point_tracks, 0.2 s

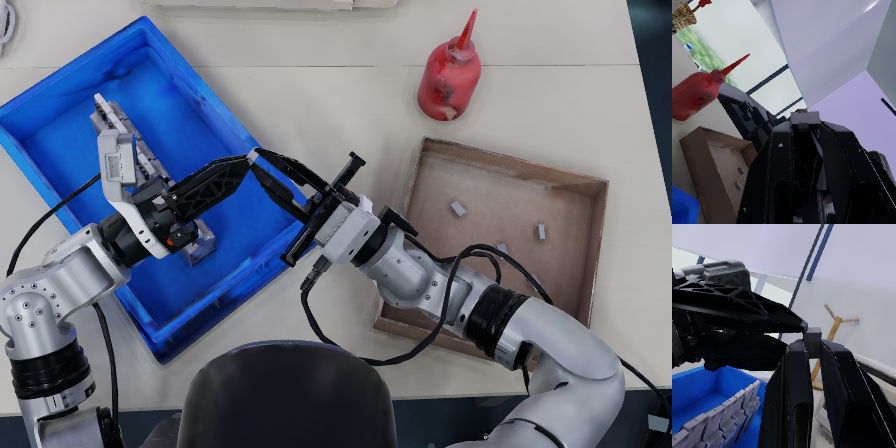R -67 -55 732, -77 -58 -27, 62 -78 -9, 8. L -84 -51 729, 84 -55 2, 17 23 -96, 15. Camera 861, 6 -34 -94
0: (363.9, 239.8, 0.764)
1: (250.8, 173.8, 0.733)
2: (270.0, 149.1, 0.731)
10: (124.5, 240.3, 0.726)
11: (241.1, 169.1, 0.712)
12: (238.5, 162.4, 0.745)

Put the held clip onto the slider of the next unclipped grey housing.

0: (363.8, 239.8, 0.764)
1: (246.3, 179.6, 0.734)
2: (274.2, 143.6, 0.731)
10: (124.6, 240.5, 0.726)
11: (240.5, 167.8, 0.718)
12: (239.0, 163.7, 0.739)
